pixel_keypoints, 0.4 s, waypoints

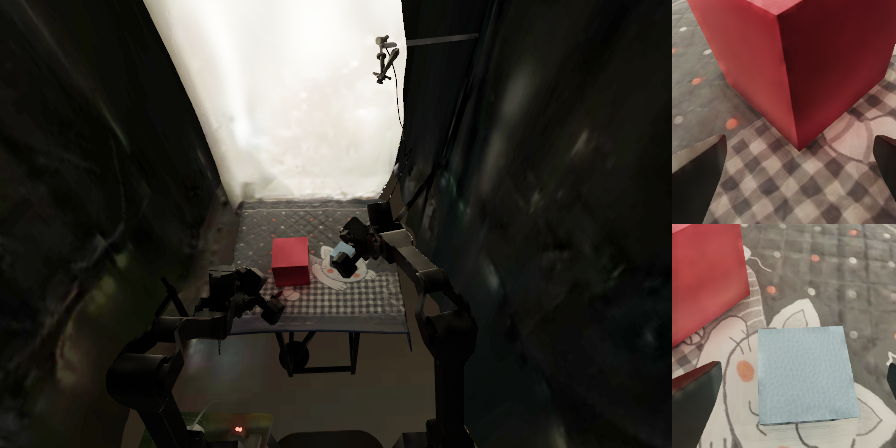R 31 71 993, -52 13 85, 63 -62 47, 85. L -186 170 967, 44 -19 88, 80 53 -29, 75. Camera 886, 0 -66 -75

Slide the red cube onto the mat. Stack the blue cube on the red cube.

R534540525499562524521526522 L413608521451597522429571517
